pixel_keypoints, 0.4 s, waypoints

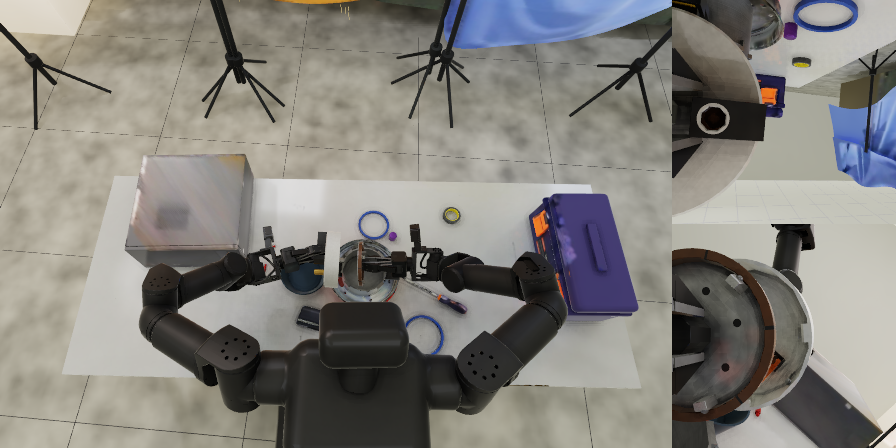R 97 124 1244, -99 1 13, 12 -33 94, 28. L -50 89 1264, 96 -24 14, 1 -46 -89, 34. Camera 1404, 0 -38 -92

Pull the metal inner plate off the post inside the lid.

R600570441561580490562576467 L447556500484540512484544488
